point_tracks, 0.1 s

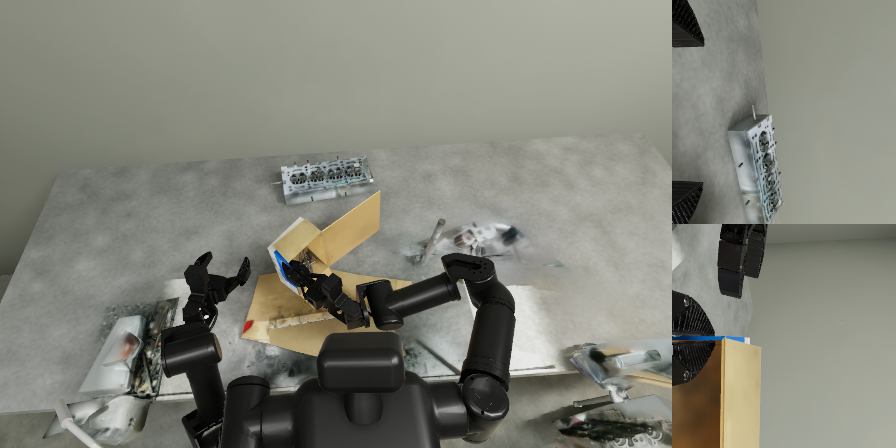R -144 120 1102, -77 -51 38, 64 -65 41, 3. L -318 91 1141, 17 -65 74, 99 13 -11, 105. Camera 1244, -3 -55 -83
0: (317.6, 289.2, 1.056)
1: (283.9, 268.1, 1.098)
2: (289.4, 262.6, 1.107)
10: (214.0, 284.7, 1.052)
11: (250.3, 257.1, 1.134)
12: (210.6, 251.4, 1.148)

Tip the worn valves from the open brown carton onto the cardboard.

0: (318.1, 289.3, 1.057)
1: (284.7, 267.8, 1.099)
2: (289.5, 263.0, 1.107)
